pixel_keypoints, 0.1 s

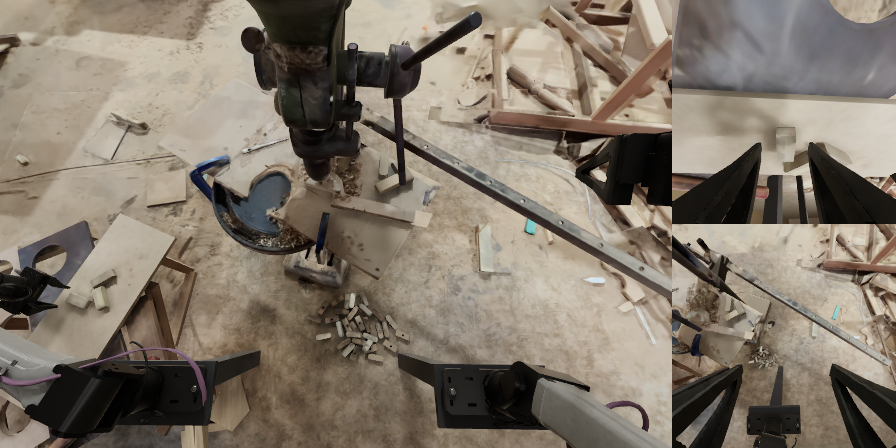R 343 -59 342, 1 -15 99, 100 3 -1, 90. L -742 192 775, 19 40 90, 33 -89 32, 47. Camera 612, 1 -35 -94

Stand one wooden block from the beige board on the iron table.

L184598533242596524229626528
